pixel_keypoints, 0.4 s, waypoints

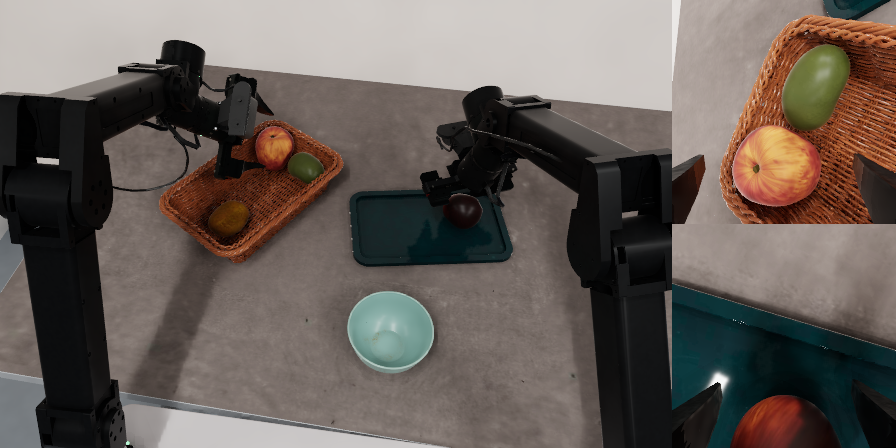R 209 -46 925, -17 38 91, 94 -21 27, 77. L -127 -146 898, 61 15 78, -15 99 -7, 87. Camera 722, 0 -63 -78

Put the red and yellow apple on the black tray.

R658387451600449456652433458 L384355571429429565439341565
